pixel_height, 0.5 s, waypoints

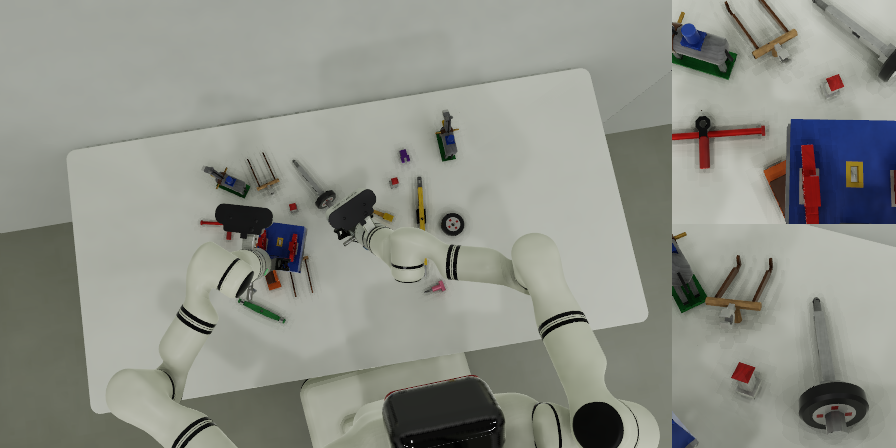R 9 1332 231, -33 87 38, 81 6 58, 24. L -136 1232 128, 11 98 16, 99 -8 -15, 22. Camera 1385, -1 99 16, 100 1 0

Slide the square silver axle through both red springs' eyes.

R343220044502496495499 L273260153500500500478
